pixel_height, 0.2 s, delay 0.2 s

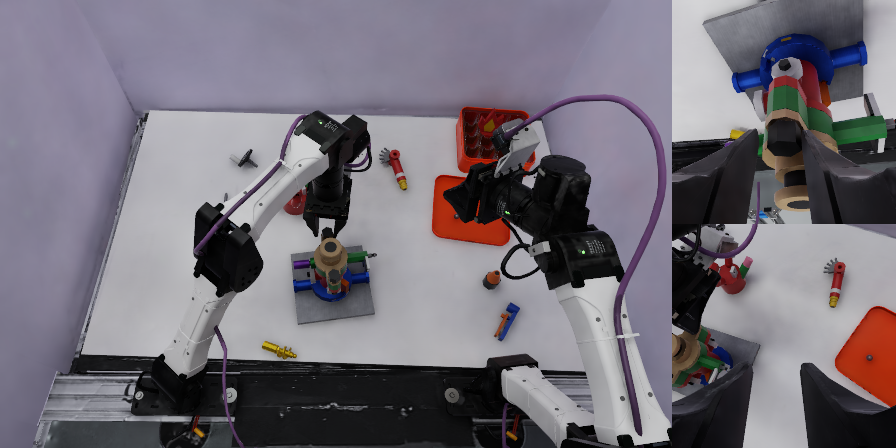R 214 637 447, -50 36 79, 87 16 47, 34. L -17 808 467, 0 100 0, 99 0 -12, 31. Camera 965, 0 86 51, 100 0 0

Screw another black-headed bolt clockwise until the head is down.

R481216270466528497499 L324220194521496479498
